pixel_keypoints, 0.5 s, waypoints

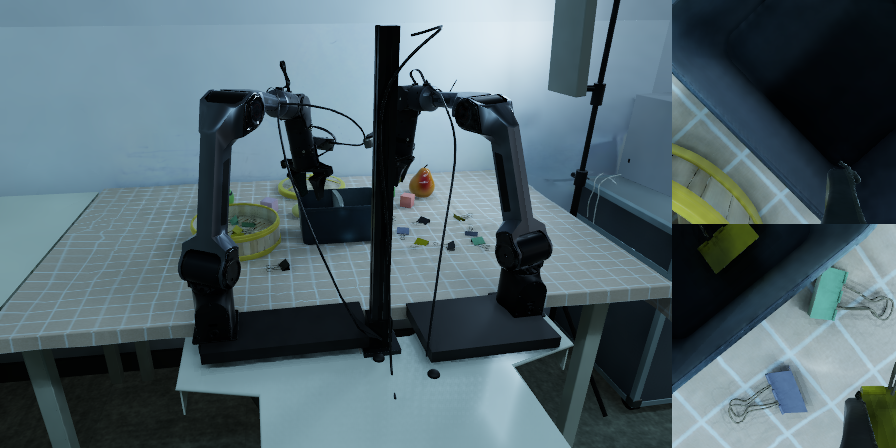R 159 -119 1314, -7 85 53, 49 -43 75, 32. L -60 -77 1234, 15 83 53, 81 21 -55, 44. Camera 565, 0 -91 -41

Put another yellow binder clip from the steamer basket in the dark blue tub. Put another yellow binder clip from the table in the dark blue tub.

R537379480533447489535435485 L438394485458463494431461477
